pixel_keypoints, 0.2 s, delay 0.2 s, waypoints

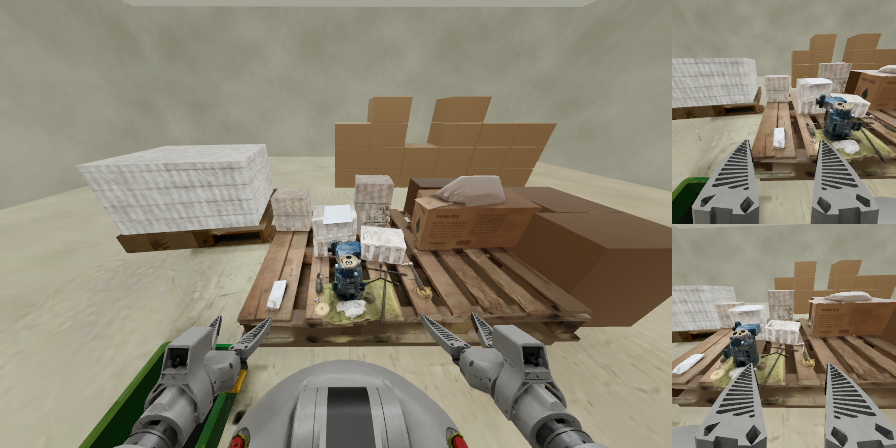R 289 242 481, 0 -14 99, 100 -1 0, 119. L -235 249 483, 0 -13 99, 100 2 1, 119. Base. Camera 707, 0 -87 -50

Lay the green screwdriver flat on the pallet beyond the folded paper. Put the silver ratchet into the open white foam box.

L380703500 B520499500
